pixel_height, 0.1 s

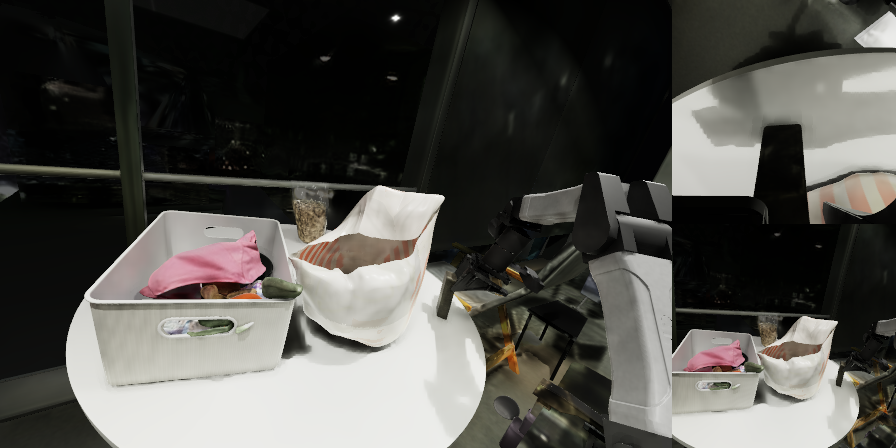R 383 305 636, -25 96 12, -42 0 -91, 74. Camera 415, 5 30 95, 98 -18 0

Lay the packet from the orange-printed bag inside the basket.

R455280112501500500499
